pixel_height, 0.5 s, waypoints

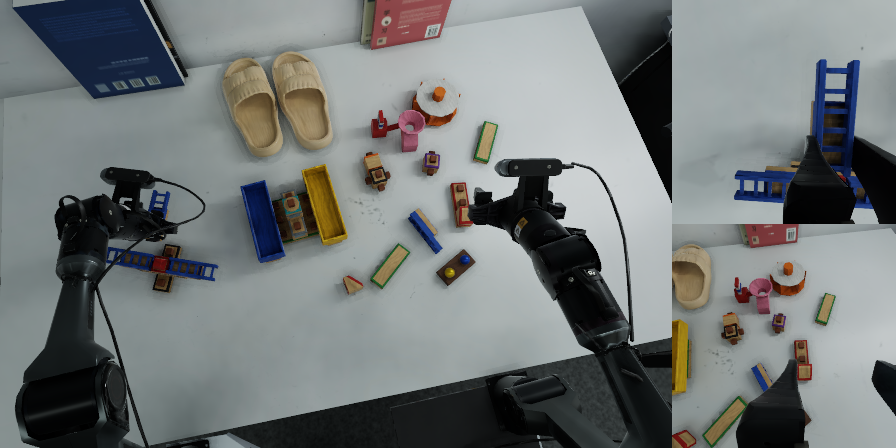R 274 714 271, -1 74 68, 100 -1 2, 67. L -345 842 255, 2 97 25, 99 1 -11, 31. Camera 930, 0 96 29, 100 0 0

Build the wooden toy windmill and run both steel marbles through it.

R501194216500500500501 L157237090502506498487
